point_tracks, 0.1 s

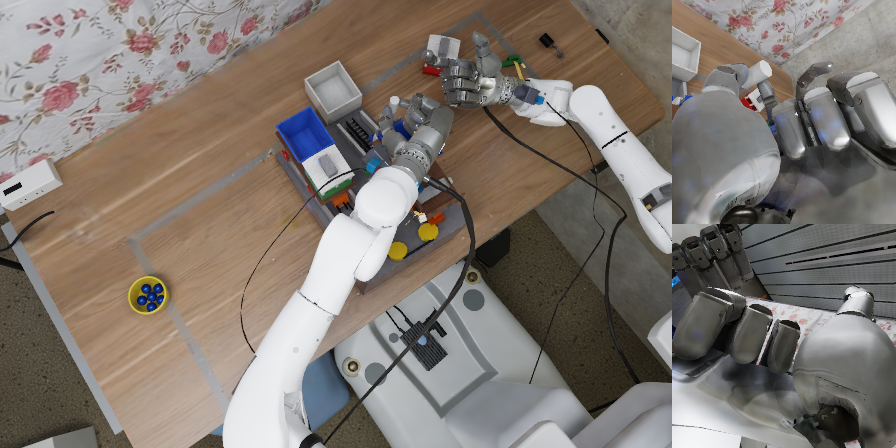R 201 -291 917, -32 -1 -95, 92 -26 -30, 67, tips -71 -123 238, -67 -203 238, -29 -143 139, -8 -143 134, 11 -149 126. L 102 -208 963, -47 -75 47, 87 -49 9, 13, tips -60 156 217, -60 179 220, -33 153 124, -12 156 120, 8 161 112. Camera 1205, 0 -24 -97
0: (462.2, 70.8, 1.031)
1: (430.3, 60.1, 0.931)
2: (481.3, 41.6, 0.904)
3: (-0.071, -0.123, 0.238)
4: (-0.067, -0.203, 0.238)
5: (-0.029, -0.143, 0.139)
6: (-0.008, -0.143, 0.134)
7: (0.011, -0.149, 0.126)
10: (431.3, 153.1, 0.907)
11: (401.9, 102.1, 0.964)
12: (386.0, 110.7, 0.961)
13: (-0.060, 0.156, 0.217)
14: (-0.060, 0.179, 0.220)
15: (-0.033, 0.153, 0.124)
16: (-0.012, 0.156, 0.120)
17: (0.008, 0.161, 0.112)

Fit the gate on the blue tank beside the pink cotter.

0: (462.1, 70.8, 1.032)
1: (429.6, 60.4, 0.931)
2: (481.8, 41.5, 0.904)
4: (-0.067, -0.202, 0.239)
10: (429.7, 155.9, 0.917)
11: (397.5, 107.2, 0.974)
12: (387.9, 112.4, 0.973)
